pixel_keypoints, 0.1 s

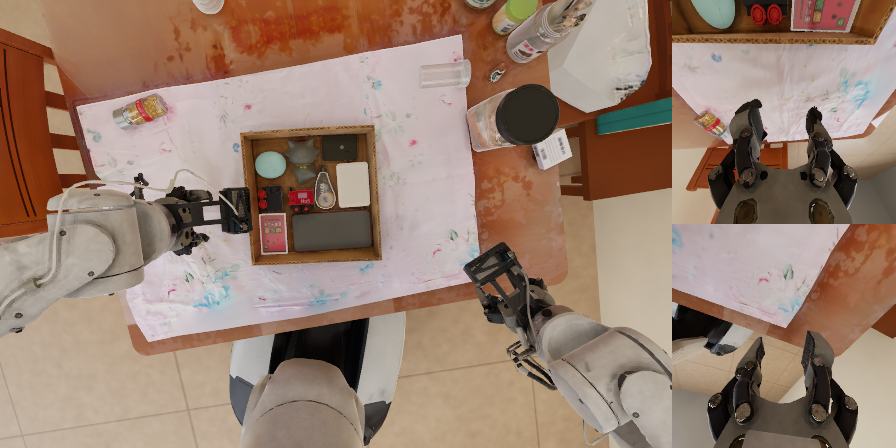R 284 106 610, -10 -27 96, 82 -56 -7, 53. L -242 -11 597, 4 -12 99, 7 99 12, 58. Camera 706, 0 13 -99

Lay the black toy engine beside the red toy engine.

R701641500640603500673572501 L321507499362523499357463500
